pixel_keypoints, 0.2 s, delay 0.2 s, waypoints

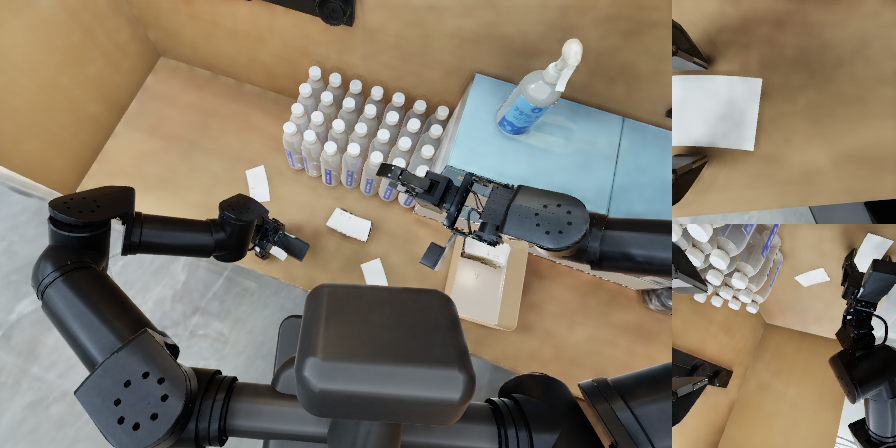R 100 -94 654, -81 -39 44, -42 -16 -90, 72. L -184 54 982, 0 28 96, -48 84 -24, 72. Camera 962, 0 -28 -96

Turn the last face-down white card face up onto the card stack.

R610461499557438503544416495 L430512503430546504444511501
